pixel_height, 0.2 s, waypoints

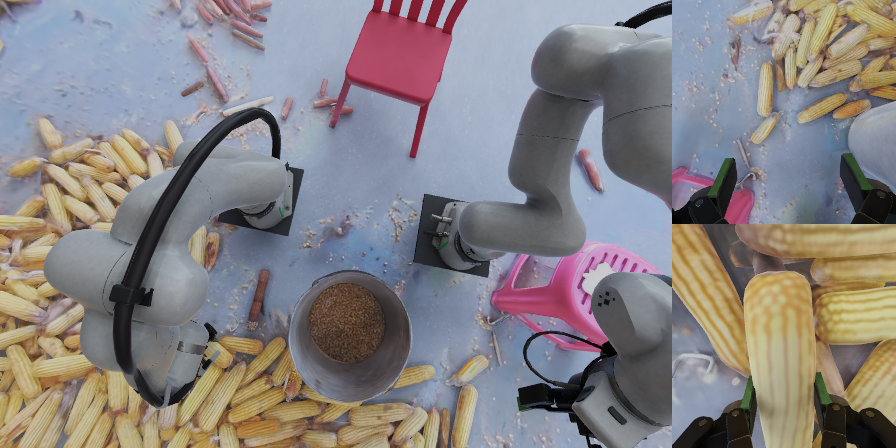R -424 1107 -188, 15 96 -25, -56 -13 -82, 51. L 389 642 -221, -10 89 -44, -98 -1 20, 91. Camera 1145, 0 98 20, 100 0 0

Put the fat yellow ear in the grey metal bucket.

R206349086503500499460
